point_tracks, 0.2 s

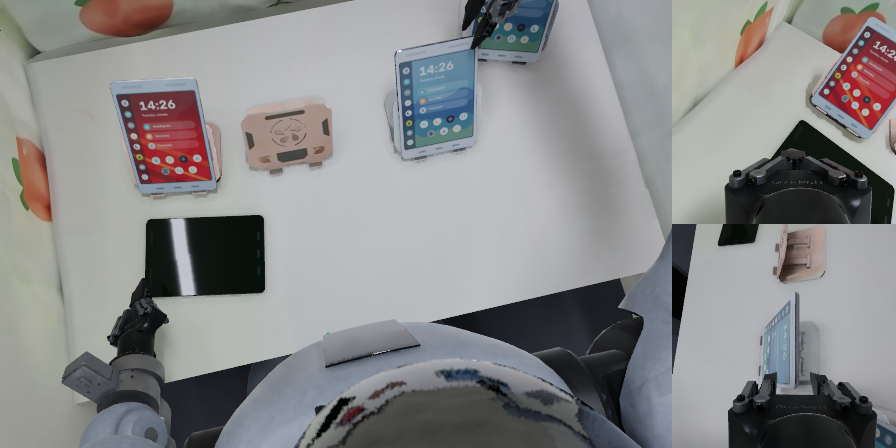R 205 -290 901, -26 55 79, -21 -84 51, 40. L -306 92 938, -19 -59 79, 78 -58 -24, 0. Camera 1005, 0 -18 -98
0: (509.4, -36.9, 0.806)
1: (476.8, 47.2, 0.886)
2: (464.1, 20.7, 0.917)
10: (137.2, 337.9, 0.844)
11: (147.4, 278.5, 0.935)
12: (138.5, 285.4, 0.940)

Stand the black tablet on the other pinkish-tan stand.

0: (518.8, -50.4, 0.790)
1: (484.7, 36.6, 0.870)
2: (471.6, 9.9, 0.901)
10: (133.6, 319.0, 0.847)
11: (142.2, 266.3, 0.944)
12: (134.8, 274.7, 0.949)
